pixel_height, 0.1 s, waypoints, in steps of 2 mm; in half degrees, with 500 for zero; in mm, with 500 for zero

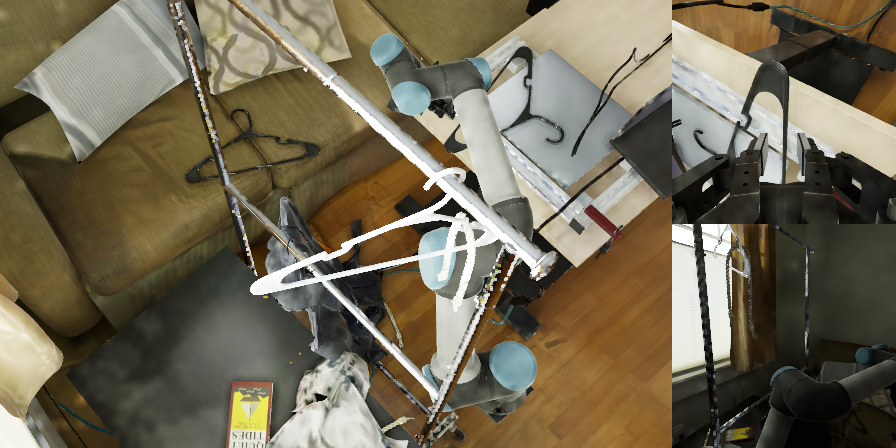R 276 1573 1096, 57 82 -2, -71 50 49, 27. Camera 1963, 0 90 44, 100 0 0

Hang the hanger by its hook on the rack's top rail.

R446115190501500501501
